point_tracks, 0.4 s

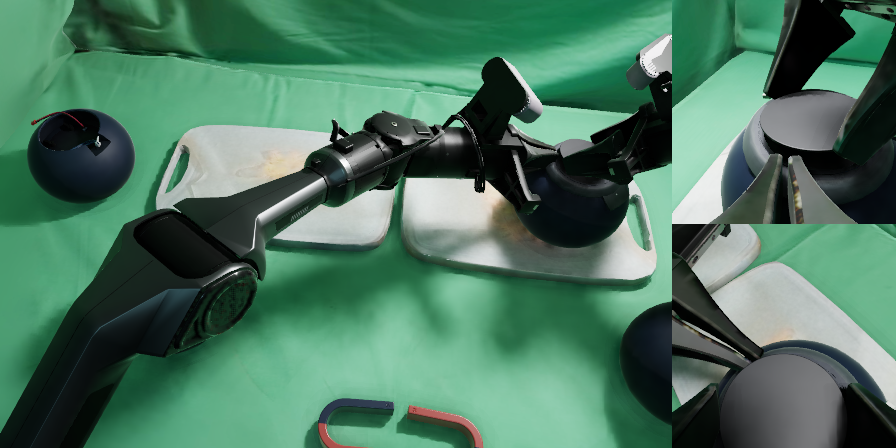R 298 -85 654, -57 9 81, 70 -46 54, 63. L 248 -81 669, 92 -2 39, 26 77 -58, 3. Camera 615, 0 -60 -80
0: (705.8, 127.9, 0.556)
1: (574.7, 165.3, 0.631)
2: (607.0, 137.7, 0.676)
10: (459.9, 152.5, 0.622)
11: (548.7, 162.6, 0.662)
12: (539.5, 149.1, 0.676)

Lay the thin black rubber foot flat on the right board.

0: (716.3, 117.5, 0.545)
1: (581.6, 154.0, 0.621)
2: (612.6, 127.4, 0.664)
10: (459.2, 152.4, 0.624)
11: (547.0, 163.4, 0.665)
12: (538.0, 150.2, 0.679)
